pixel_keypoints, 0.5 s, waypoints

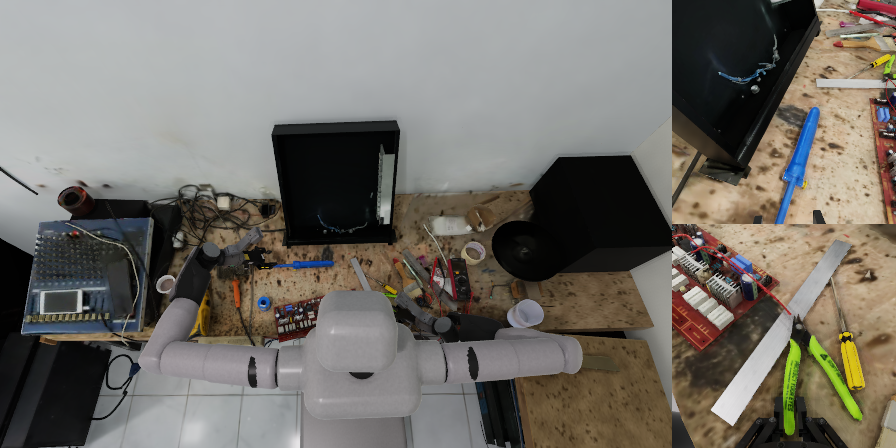R 216 329 1340, -56 -5 83, 62 -69 37, 11. L -249 130 1326, 64 9 76, 43 78 -45, 49. Camera 1345, -2 -49 -87

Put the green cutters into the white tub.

R619597403601608422604601419 L409550500439564498432538502
